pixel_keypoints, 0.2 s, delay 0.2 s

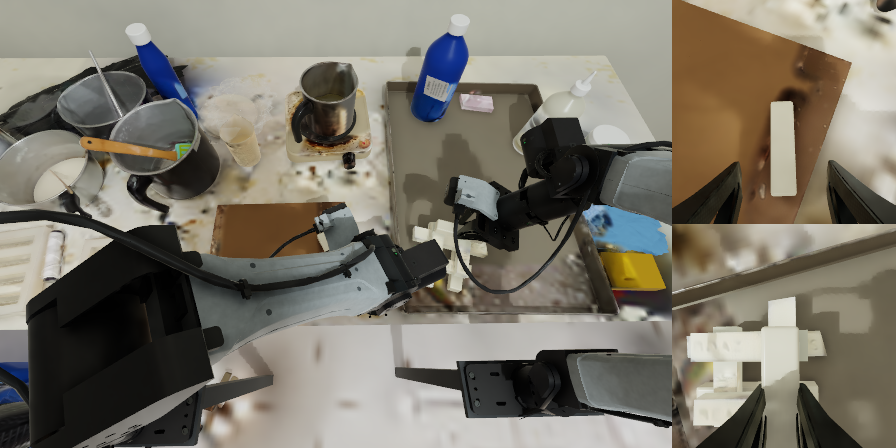R 233 10 553, -41 29 86, 28 -87 42, 21. L 0 52 561, -29 -20 94, 90 -40 19, 56. Camera 599, 0 -42 -91

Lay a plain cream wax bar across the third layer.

R688475496625514506627500489 L524575499518529499484553501
